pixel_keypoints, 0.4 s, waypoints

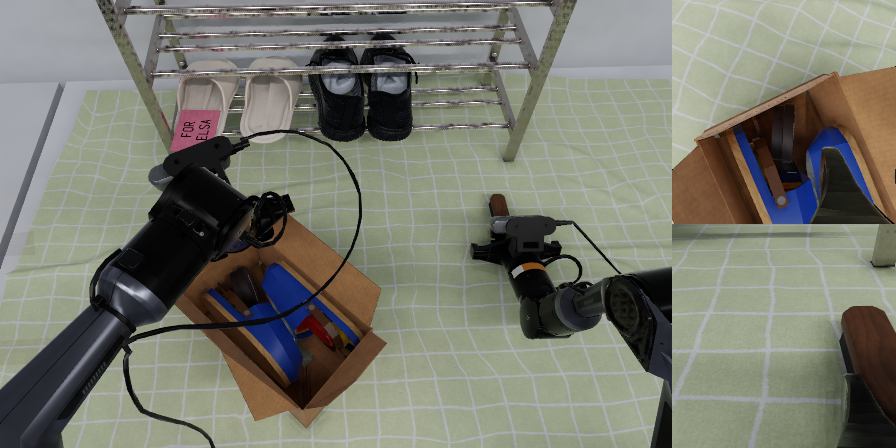R 295 0 902, -3 -58 81, 100 -3 1, 24. L -123 10 647, -6 11 99, 92 -38 10, 32. Camera 777, 0 -54 -84

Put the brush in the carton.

R693550460662484465673483465 L368439509427439510349481507
